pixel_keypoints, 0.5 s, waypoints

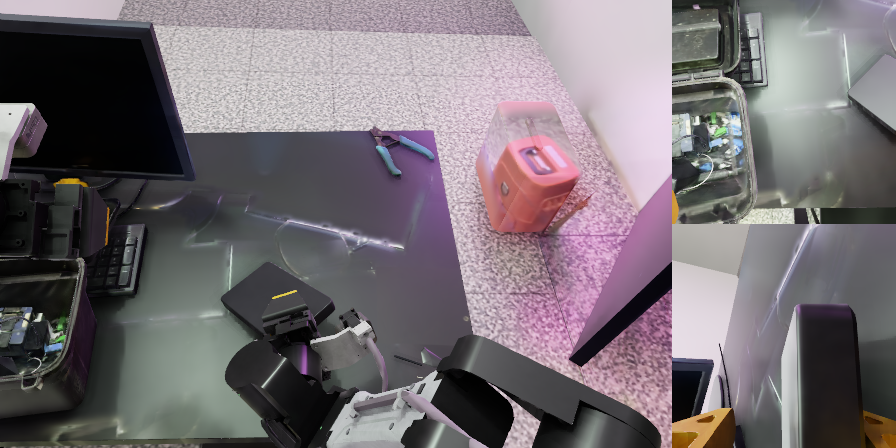R -52 124 681, -6 -52 85, 32 80 51, 44. L -283 4 465, 0 14 99, 100 0 0, 93. Camera 696, 0 -60 -80

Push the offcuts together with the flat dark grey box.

R456724505443595515483686520 L120474500264507500144506500
